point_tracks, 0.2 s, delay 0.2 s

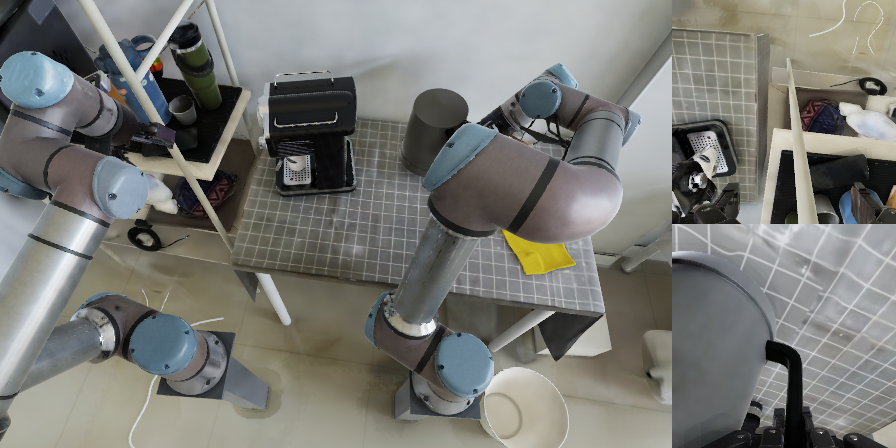R 317 -180 1079, -62 47 63, 25 88 -40, 16. L -392 -172 838, 5 7 100, -100 -7 6, 88. Camera 1030, -3 -49 -87
0: (491.0, 130.7, 1.003)
1: (450.3, 152.6, 1.086)
2: (455.2, 163.2, 1.072)
10: (115.9, 124.5, 0.719)
11: (125.8, 141.0, 0.842)
12: (175.2, 144.0, 0.835)

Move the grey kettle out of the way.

0: (478.4, 152.3, 0.950)
1: (437.4, 173.0, 1.034)
2: (439.3, 179.6, 1.026)
